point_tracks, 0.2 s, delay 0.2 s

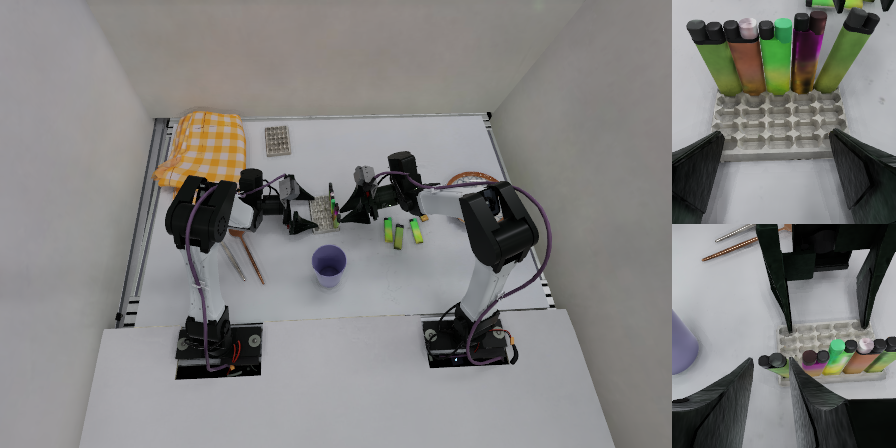R 21 -27 943, -97 22 11, -13 -84 53, 27. L -69 -40 1026, 97 -4 23, 14 88 -46, 90. Camera 917, 2 -47 -88
0: (387.7, 204.0, 0.930)
1: (345.2, 221.4, 0.931)
2: (342.7, 207.0, 0.956)
10: (271.1, 211.6, 0.998)
11: (314.7, 227.0, 1.000)
12: (310.6, 194.7, 1.051)

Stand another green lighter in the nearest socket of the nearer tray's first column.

0: (408.4, 188.6, 0.889)
1: (362.7, 204.6, 0.904)
2: (362.2, 189.5, 0.934)
10: (271.2, 213.6, 1.003)
11: (314.7, 228.8, 1.007)
12: (310.3, 197.1, 1.058)
